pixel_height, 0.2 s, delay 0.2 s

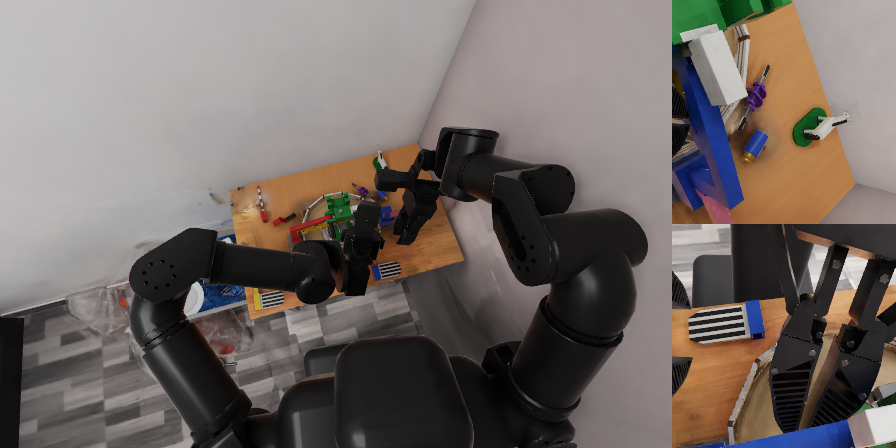R 161 795 227, -23 85 -48, -9 47 88, 31. L 71 800 270, 16 71 69, 97 0 -23, 3. Camera 908, -1 95 31, 100 1 0

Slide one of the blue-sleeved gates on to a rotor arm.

R401237113500500500501 L366223114500500500499
